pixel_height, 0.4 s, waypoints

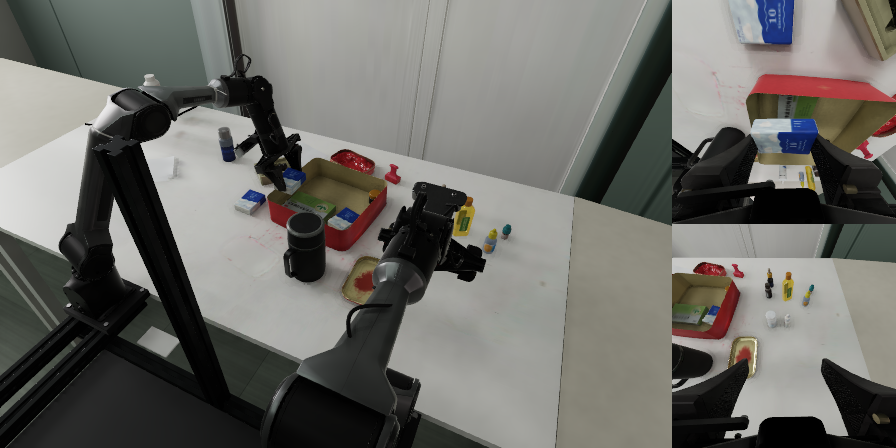R 166 508 489, 28 76 58, 90 0 -43, 97. L -114 592 826, 30 94 -16, 46 0 89, 65. Camera 703, 0 67 74, 100 0 0

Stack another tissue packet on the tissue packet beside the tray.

R433254195499499500499 L250179088500499499499
